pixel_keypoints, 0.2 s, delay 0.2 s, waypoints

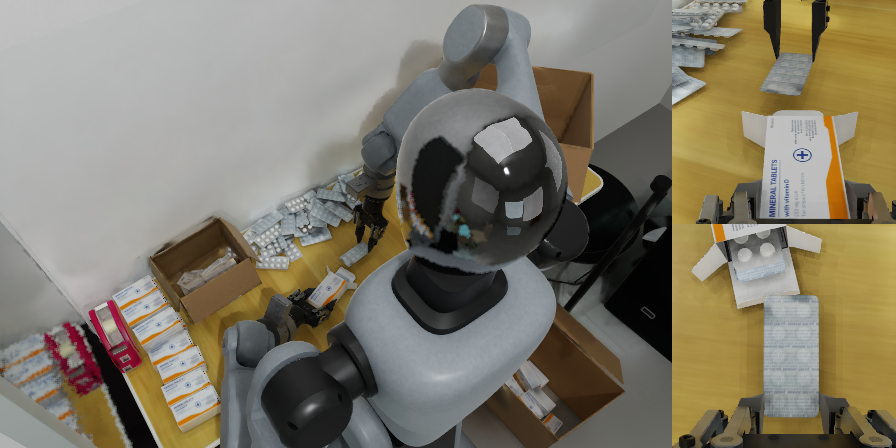R 72 54 1412, -12 72 68, -65 -57 49, 36. L -25 173 1341, 50 -25 83, 81 47 -35, 52. Camera 1216, 0 -59 -81

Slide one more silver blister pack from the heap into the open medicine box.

R532483497534542500519527495 L463634500501617501479596499
